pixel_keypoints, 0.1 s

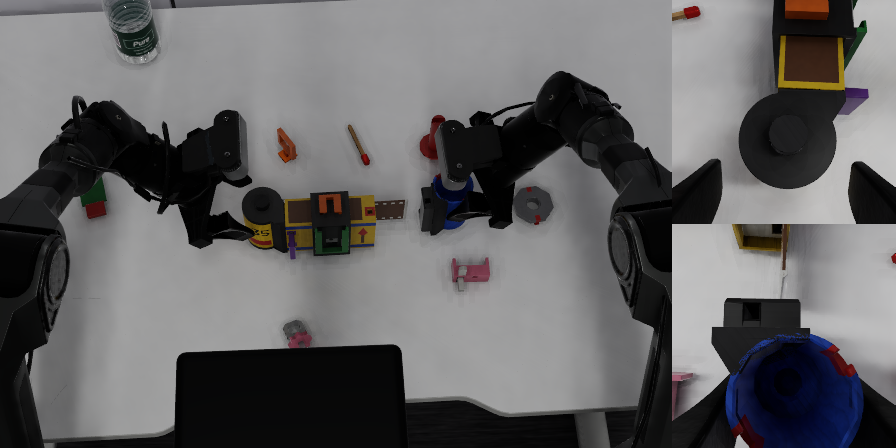R 145 -35 1231, -49 41 77, -11 -90 41, 49. L -113 -21 1207, 61 31 73, 8 89 -44, 65. Camera 1144, 0 -45 -89

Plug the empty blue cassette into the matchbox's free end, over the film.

R680395505622497504616435502 L334422500408518501405430499
